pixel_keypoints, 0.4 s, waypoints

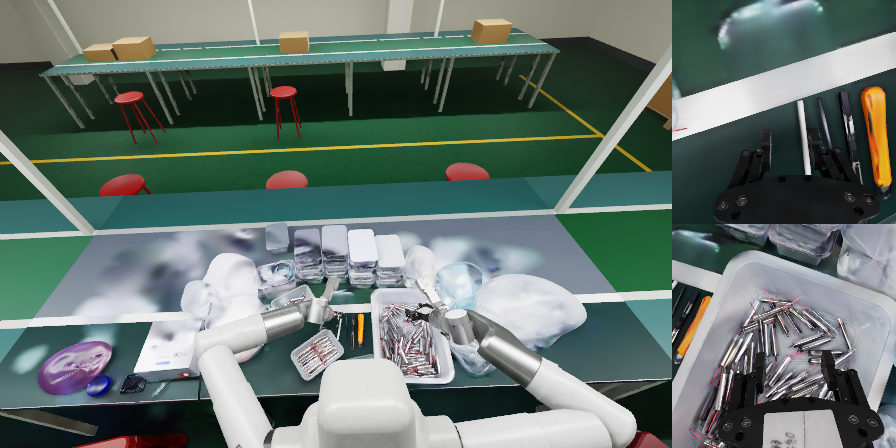R 289 310 1036, -22 8 97, 93 -29 24, 50. L -5 371 1173, 22 32 92, 96 9 -26, 33. Camera 1161, -3 -69 -72

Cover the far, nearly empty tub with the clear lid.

R597638500571631501586623499 L491631494505634493490629496
